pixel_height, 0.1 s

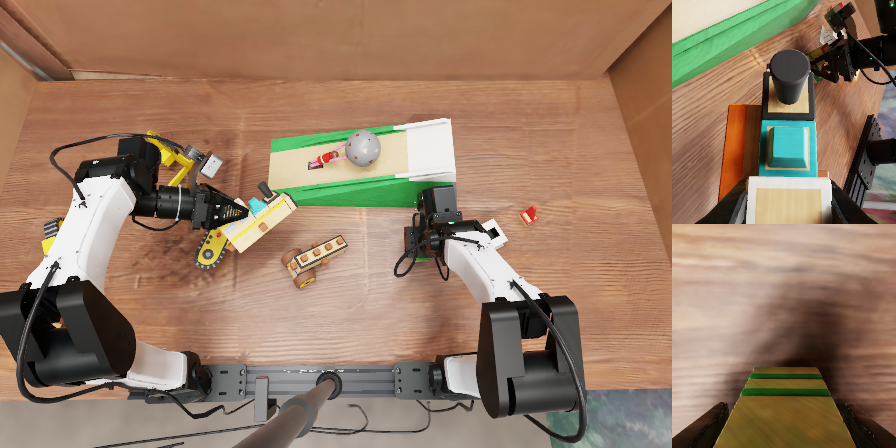R 193 830 240, -1 97 25, 100 0 3, 50. L -181 660 256, 87 49 8, 46 -72 -53, 31. Camera 850, 0 95 33, 100 0 0

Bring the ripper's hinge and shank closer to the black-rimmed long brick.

R421240028503500500501 L240210189500500500469
